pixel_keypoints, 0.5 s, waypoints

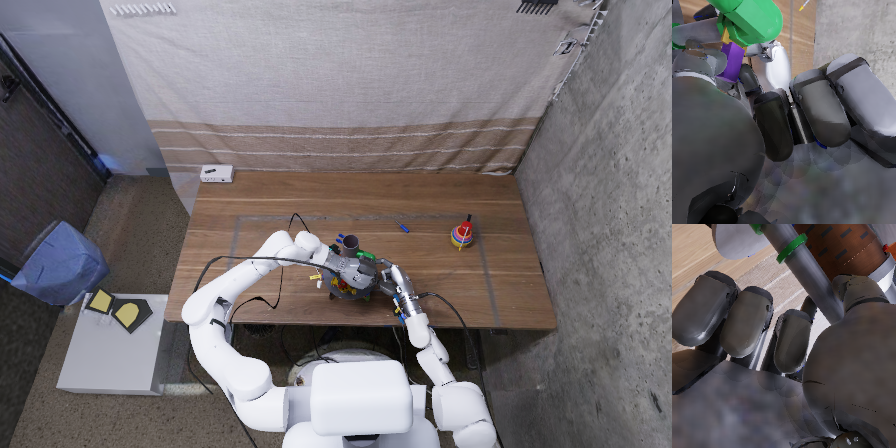R 120 161 1350, -88 -18 44, -40 78 -48, 19, tips -47 -151 229, -45 -175 230, -22 -142 136, 2 -144 130, 17 -149 127. L 104 156 1281, 37 -24 90, 91 27 -30, 10, tips -68 160 211, -67 179 213, -40 150 120, -16 154 117, 1 158 112. Camera 1402, -2 -54 -84

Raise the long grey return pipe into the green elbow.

R566580500537557504531579496t495510503i496490503r500500500 L520589502534570503528567500t500500500l500500500
